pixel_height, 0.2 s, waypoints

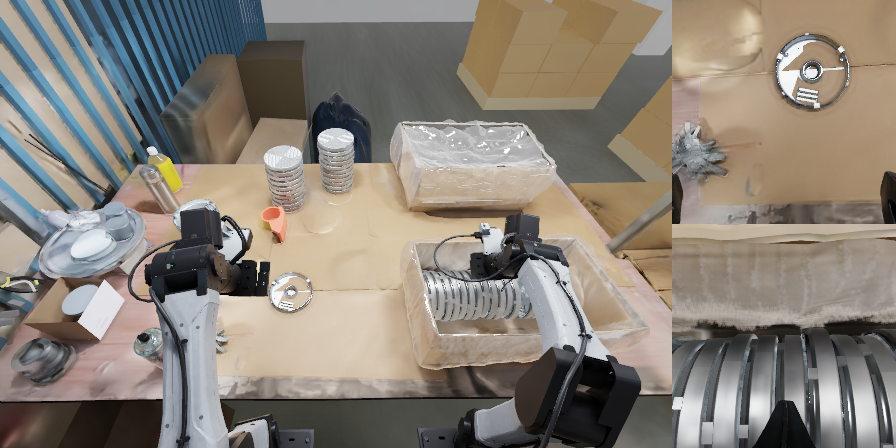R 380 660 420, -2 88 47, 100 1 2, 0. L -204 540 316, 1 89 46, 100 0 -2, 98. Camera 838, 0 75 66, 100 0 0

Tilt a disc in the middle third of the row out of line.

R477269176500500500501 L242280297500500500501
